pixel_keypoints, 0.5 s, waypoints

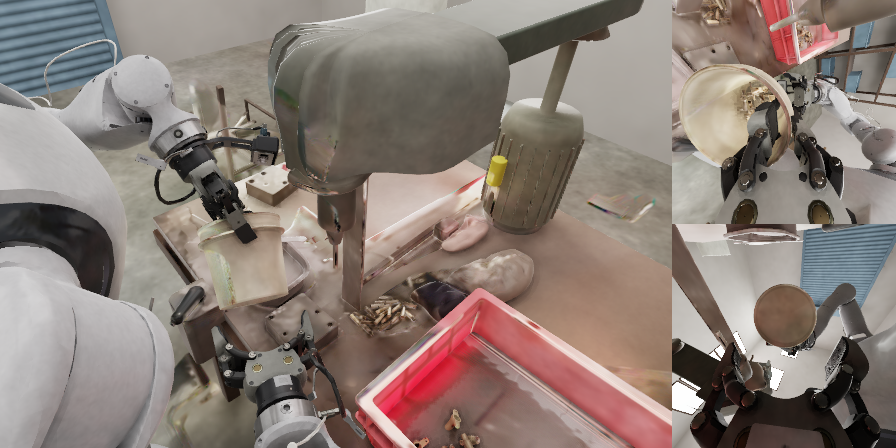R -107 138 640, -32 -58 75, -95 18 -26, 121. L -128 16 651, 58 81 1, 25 -16 -96, 10. Camera 687, 0 -77 -64

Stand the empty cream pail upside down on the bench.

R432689583462582570370610575 L363415499412515507411518492
